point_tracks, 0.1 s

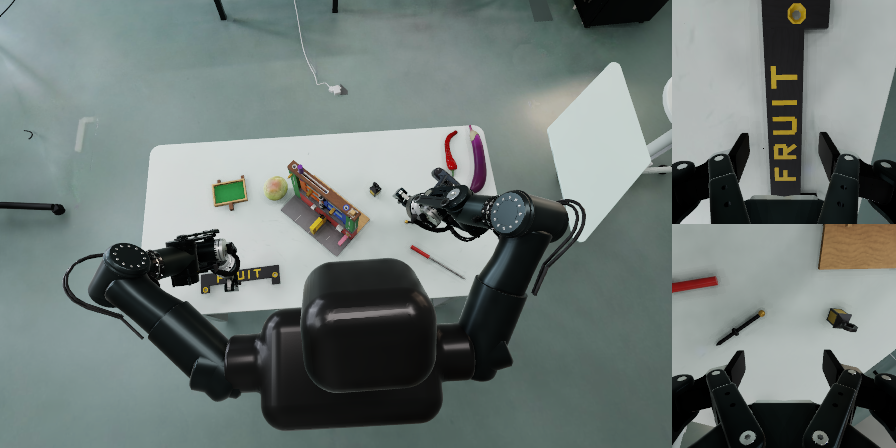R 217 -44 1130, -3 -2 100, -75 -66 -3, 75. L -301 148 1183, 1 31 95, 12 94 -31, 65. Camera 1214, -1 -31 -95
0: (420.7, 208.0, 1.010)
1: (422.9, 219.8, 1.132)
2: (398.3, 198.2, 1.129)
10: (226.0, 264.3, 1.069)
11: (237.6, 286.6, 1.170)
12: (236.6, 259.3, 1.197)

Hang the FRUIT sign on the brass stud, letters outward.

0: (420.8, 208.0, 1.010)
1: (422.9, 219.7, 1.132)
2: (398.3, 198.2, 1.129)
10: (227.7, 265.2, 1.081)
11: (239.0, 287.4, 1.181)
12: (238.0, 259.8, 1.208)
